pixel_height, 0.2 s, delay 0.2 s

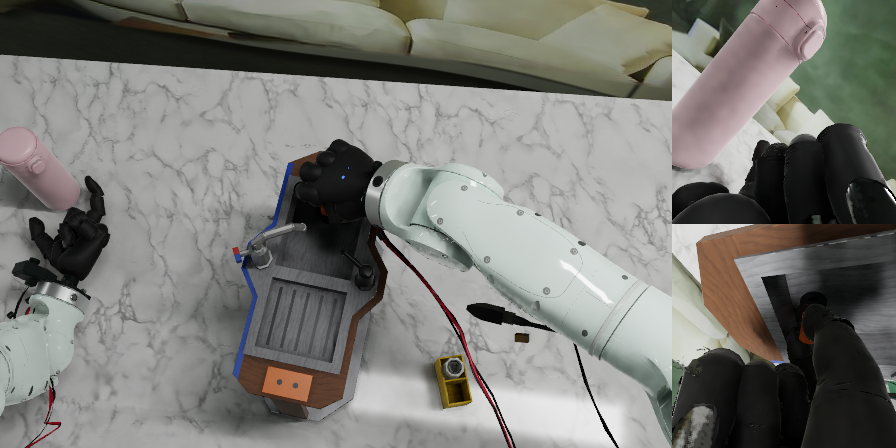R -15 878 342, -36 89 -28, 54 -4 -84, 11, tips 22 -139 182, 14 -157 180, -10 -138 116, 11 -132 107, 20 -121 92. L -442 1033 424, -64 1 76, 76 0 64, 85, tips -37 105 195, -31 207 200, -10 135 108, 3 134 100, 19 124 93. Camera 1122, 0 94 34, 100 0 0

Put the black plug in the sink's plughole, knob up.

R327209238500500500489t500500500i500500500r500500500 L056194089500500500502t500500500i500500500
